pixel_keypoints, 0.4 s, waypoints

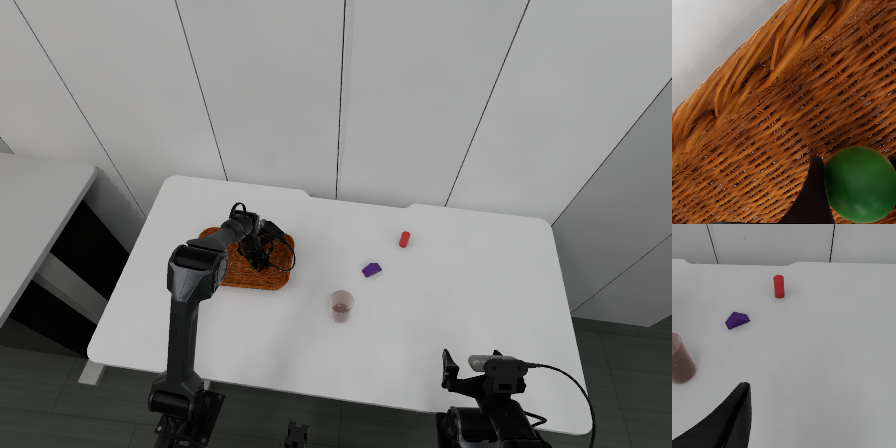R 275 269 784, -5 -42 91, 100 5 8, 100. L -242 117 1174, -3 57 82, 72 58 -38, 41. Camera 1079, 2 -56 -83

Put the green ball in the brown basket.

R660772500 L415527501423561507419555494
